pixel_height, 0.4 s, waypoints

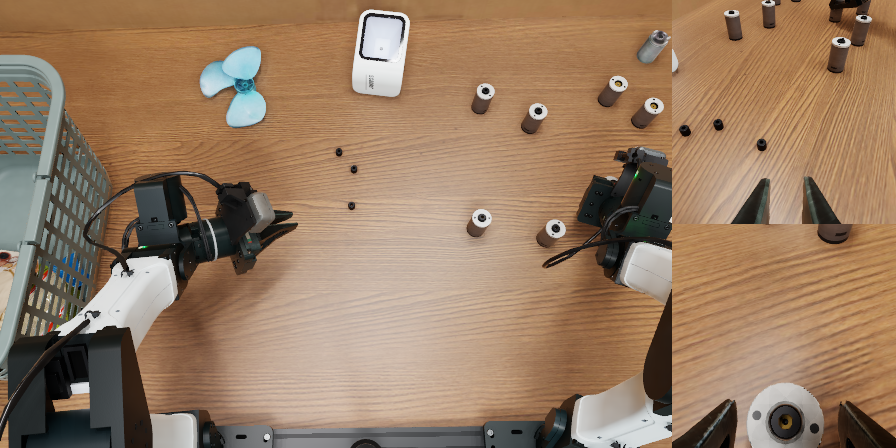R 409 857 357, 23 67 70, 95 0 -31, 47. L -99 776 278, 86 37 35, 38 -2 -92, 13. Camera 902, -3 94 33, 100 4 0

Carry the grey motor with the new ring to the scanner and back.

R610190044500500500501 L287222127500500500499
